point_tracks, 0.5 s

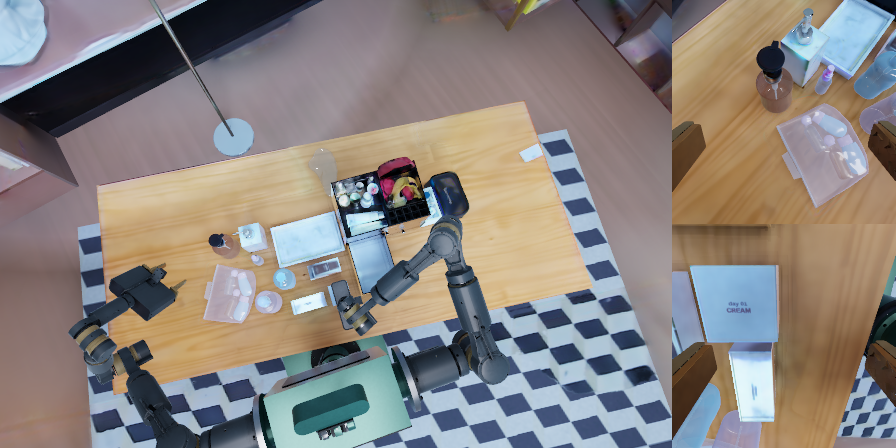R 27 270 1277, 0 22 98, 29 93 -21, 63. L -481 149 1129, 39 -33 86, 80 58 -14, 72. Camera 1475, 0 -22 -98
0: (344.8, 304.8, 1.160)
1: (340.6, 293.1, 1.286)
2: (347.9, 317.6, 1.268)
10: (138.2, 294.8, 1.026)
11: (183.8, 284.3, 1.123)
12: (160.6, 265.4, 1.136)

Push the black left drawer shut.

0: (380.0, 303.8, 1.223)
1: (374.4, 299.0, 1.350)
2: (382.0, 322.3, 1.318)
10: (137.2, 295.1, 1.026)
11: (183.0, 284.3, 1.123)
12: (159.6, 265.5, 1.135)
